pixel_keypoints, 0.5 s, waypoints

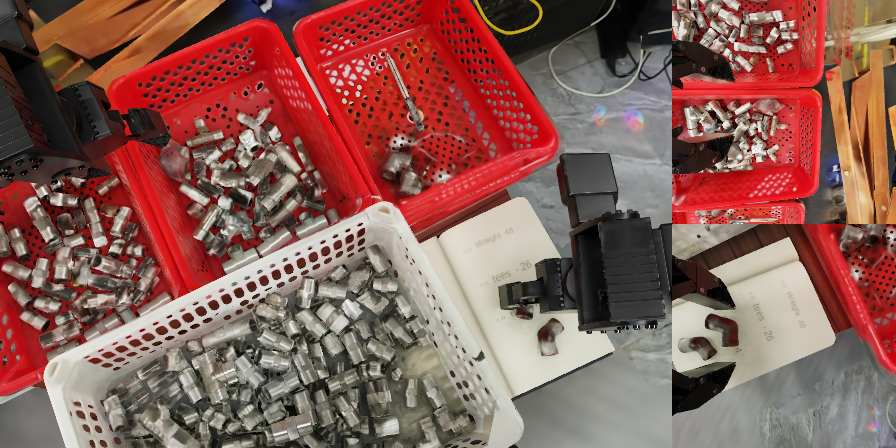R 253 93 769, 0 21 98, 100 -3 0, 38. L -229 -82 687, 7 1 100, 89 -44 -6, 31. Camera 806, 0 -33 -94

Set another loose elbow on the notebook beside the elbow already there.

R733603519691617516706616516 L245369501319374500277408502
